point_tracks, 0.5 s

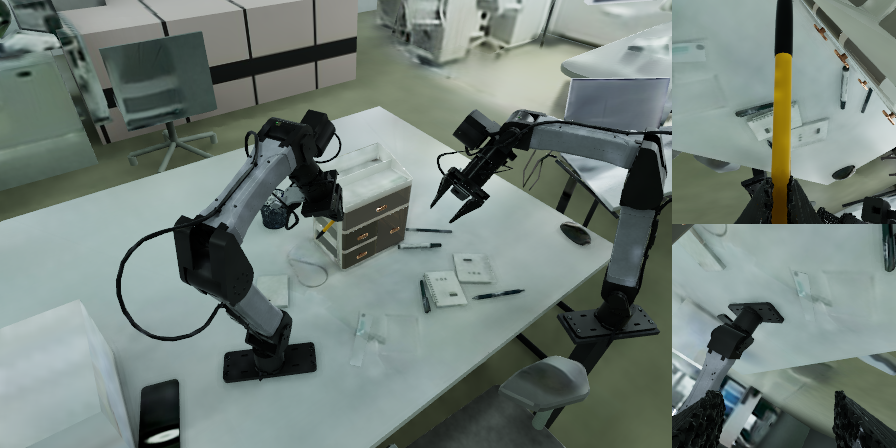R 246 -29 960, -63 76 16, 76 64 -4, 54. L 4 -17 897, 42 55 73, 13 -83 55, 8. Camera 832, 0 -76 -65
0: (479.7, 170.4, 0.941)
1: (431.1, 200.8, 0.961)
2: (456.3, 221.7, 0.958)
10: (311.8, 181.3, 0.810)
11: (338.6, 210.7, 0.904)
12: (336.9, 221.5, 0.889)

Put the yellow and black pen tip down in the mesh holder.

0: (480.3, 171.6, 0.945)
1: (432.9, 203.5, 0.964)
2: (459.1, 223.7, 0.959)
10: (272.6, 142.4, 0.883)
11: (298.9, 171.8, 0.982)
12: (300.5, 177.9, 0.970)
